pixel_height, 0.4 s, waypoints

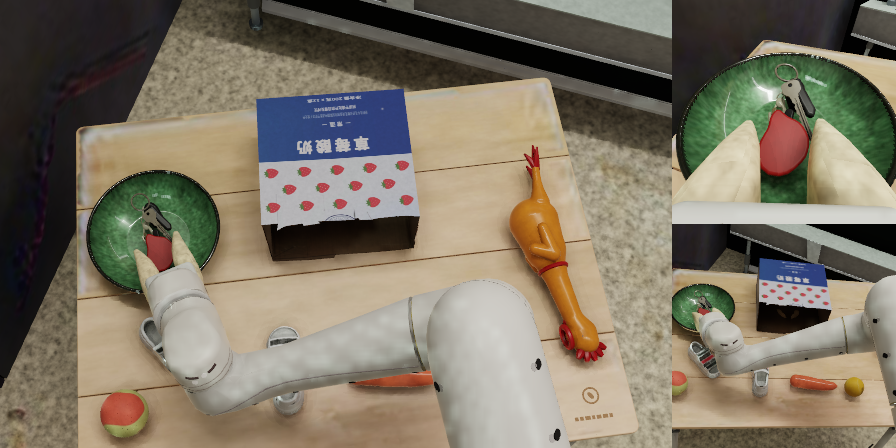R -268 1209 467, -39 48 79, 90 0 44, 55. Camera 1253, 0 92 39, 100 0 0

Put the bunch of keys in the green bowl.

R159250043500500500515
